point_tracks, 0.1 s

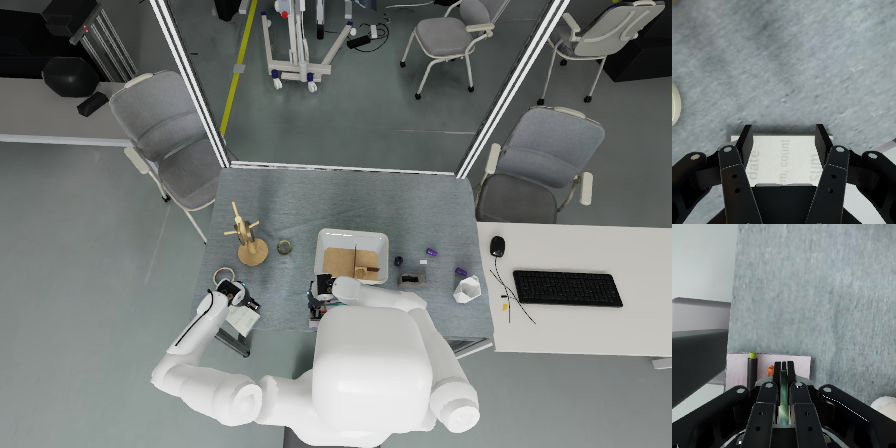R -89 295 1235, -25 49 84, -8 -87 49, 8. L -321 287 1256, 5 37 93, 84 48 -24, 61. Camera 1291, 2 -48 -88
0: (318.4, 294.9, 1.135)
1: (311.7, 309.1, 1.228)
2: (311.3, 301.4, 1.242)
10: (239.0, 296.0, 1.145)
11: (257.8, 307.6, 1.247)
12: (240.7, 295.9, 1.266)

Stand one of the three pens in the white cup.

0: (319.0, 294.2, 1.130)
1: (311.9, 307.3, 1.225)
2: (311.7, 301.8, 1.235)
10: (238.9, 296.0, 1.145)
11: (257.7, 307.5, 1.247)
12: (240.8, 296.0, 1.266)
